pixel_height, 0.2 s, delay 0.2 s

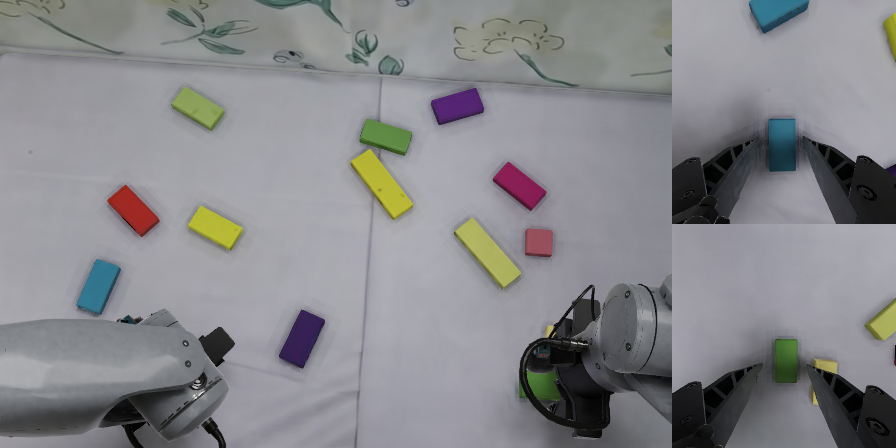R 241 1053 183, -18 98 2, 8 0 100, 51. L -174 1083 183, -12 98 13, 74 0 67, 51. Camera 1097, 0 94 33, 100 0 0

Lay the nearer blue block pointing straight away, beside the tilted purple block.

R554381045500500500499 L183385014500500500449
